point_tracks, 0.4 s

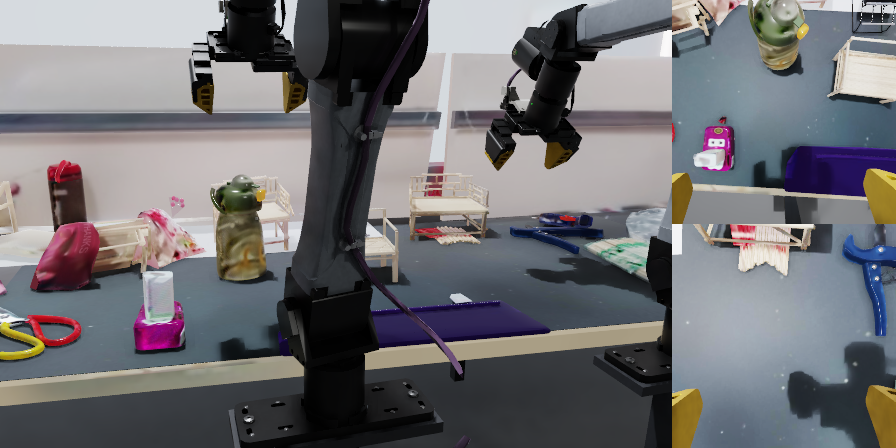R 335 -110 1004, -11 75 66, 97 -5 22, 93. L -117 -161 752, -13 73 67, 96 -8 27, 93. Camera 339, 0 -97 -25
0: (547.6, 102.9, 0.925)
1: (494.6, 163.3, 0.992)
2: (551.6, 161.7, 1.017)
10: (251.6, 16.2, 0.671)
11: (290.3, 103.0, 0.767)
12: (205.6, 104.6, 0.737)

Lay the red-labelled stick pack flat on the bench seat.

0: (518.3, 128.5, 0.971)
1: (469.9, 183.1, 1.044)
2: (526.7, 181.8, 1.062)
